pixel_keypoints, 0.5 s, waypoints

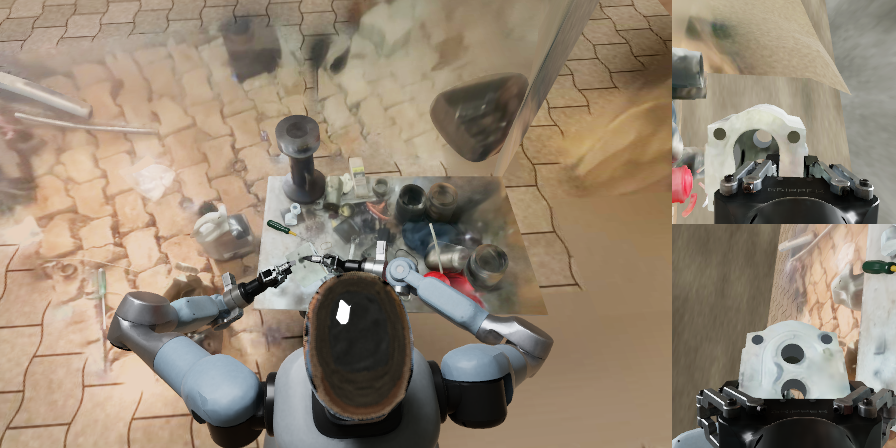R -85 120 1257, -94 -7 34, 29 37 88, 100. L -118 118 1229, 86 -51 -7, -29 -37 -88, 24. Camera 1370, -2 -51 -86

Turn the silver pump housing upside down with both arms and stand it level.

R509563500468551514477562486 L428584496460553502462555485
